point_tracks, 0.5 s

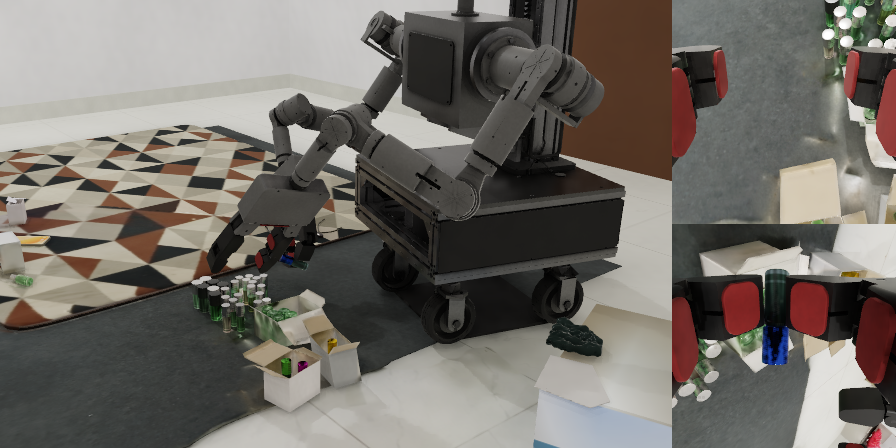R -92 107 1978, 16 91 -38, 48 -41 -78, 2. L -230 92 1768, -51 62 59, 79 7 61, 106. Camera 947, 0 -94 -34
0: (294.3, 223.0, 2.024)
1: (298.9, 266.2, 1.987)
2: (302.7, 263.1, 1.970)
10: (261.0, 231.7, 1.697)
11: (260.6, 264.3, 1.807)
12: (213.9, 262.0, 1.730)

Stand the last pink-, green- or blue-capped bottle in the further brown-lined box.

0: (293.7, 225.0, 2.010)
1: (298.7, 267.6, 1.967)
2: (303.6, 264.6, 1.954)
10: (268.8, 223.6, 1.698)
11: (269.2, 253.3, 1.813)
12: (226.9, 262.4, 1.726)
